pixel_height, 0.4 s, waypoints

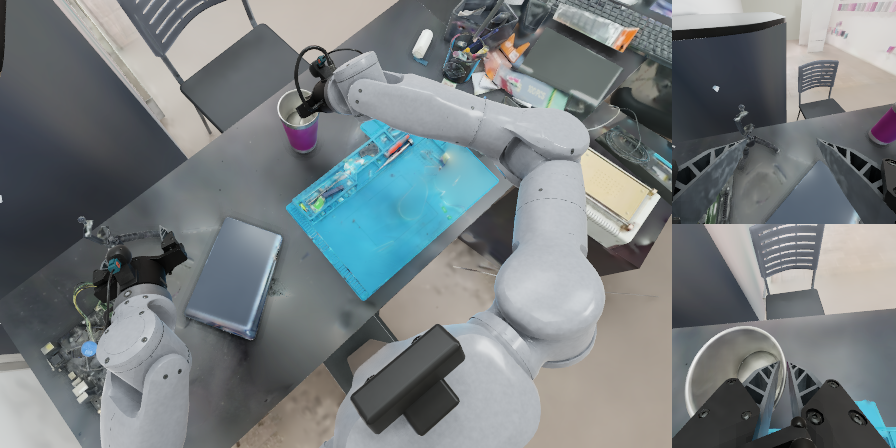R -52 802 505, -39 82 42, 80 7 60, 7. L -338 682 149, -42 58 70, 86 2 50, 83. Camera 953, 0 97 26, 100 0 0

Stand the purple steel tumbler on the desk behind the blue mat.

R313101144501500499493
